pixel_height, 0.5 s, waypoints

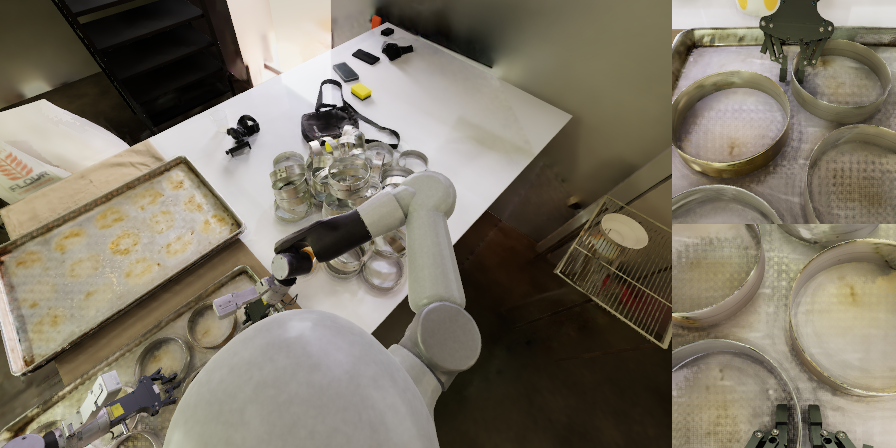R -240 791 162, -55 74 -37, -55 1 83, 15. L -402 782 23, 52 69 50, 69 0 -73, 16. Camera 807, 0 85 52, 100 0 0

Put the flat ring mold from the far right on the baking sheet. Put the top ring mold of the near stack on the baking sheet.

R248322037500501501501 L168384044500500500501
